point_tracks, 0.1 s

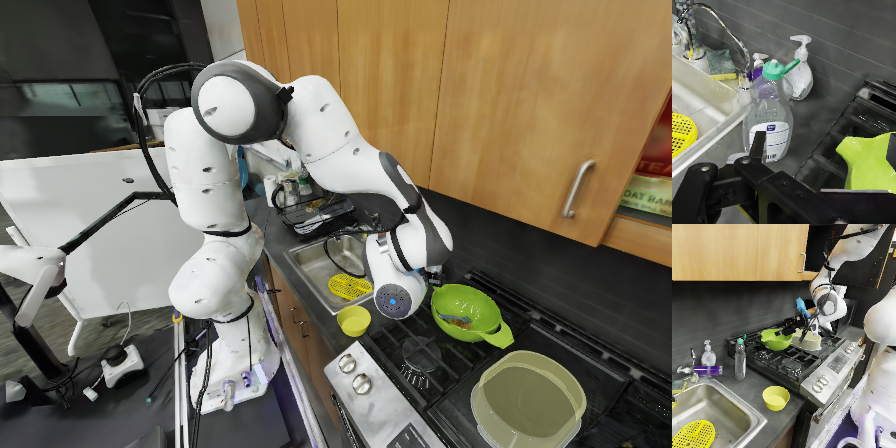R 251 147 811, 42 1 91, 91 6 -42, 88. Camera 763, -5 -88 -46
0: (412.8, 280.0, 0.702)
1: (401.1, 270.3, 0.833)
2: (438.2, 275.3, 0.788)

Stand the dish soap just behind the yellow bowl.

0: (406.0, 275.6, 0.740)
1: (395.7, 267.1, 0.871)
2: (430.7, 273.1, 0.827)
